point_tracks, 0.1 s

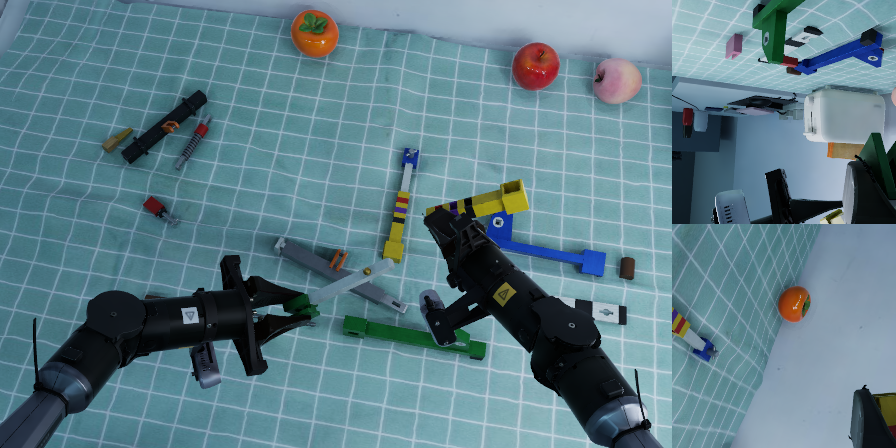R 123 1 854, -46 -58 68, -33 -60 -73, 19. L -49 104 867, 85 -1 53, -28 -85 44, 24. Camera 1022, 0 -42 -91
0: (500.5, 288.8, 0.773)
1: (442.6, 234.5, 0.869)
2: (435.3, 214.8, 0.840)
10: (202.0, 317.3, 0.804)
11: (291.1, 293.3, 0.877)
12: (300.4, 326.0, 0.858)

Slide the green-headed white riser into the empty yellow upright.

0: (492.7, 311.5, 0.745)
1: (417.8, 251.1, 0.823)
2: (411.0, 245.6, 0.807)
10: (202.0, 314.6, 0.798)
11: (293.8, 297.7, 0.866)
12: (298.2, 312.8, 0.857)
